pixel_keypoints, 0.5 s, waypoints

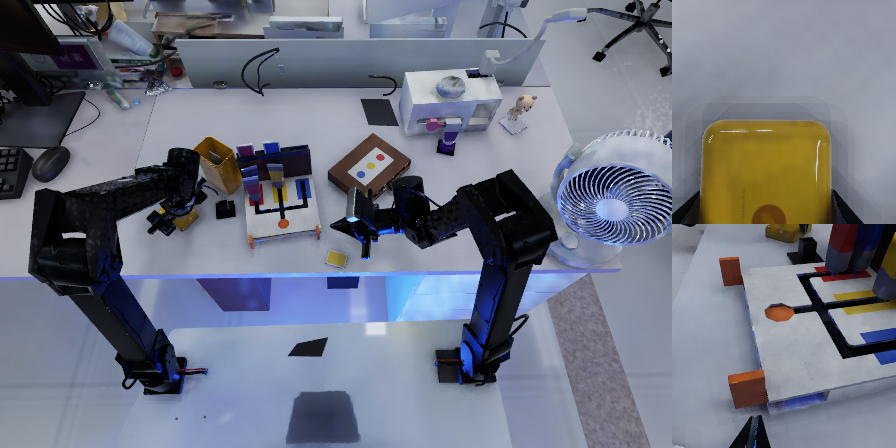R -1 5 890, -94 8 33, 9 -87 48, 0. L -379 -27 942, -39 19 90, 57 -72 39, 58. Camera 832, 1 -48 -88

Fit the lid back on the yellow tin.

R551497500 L345463455354467459332498461
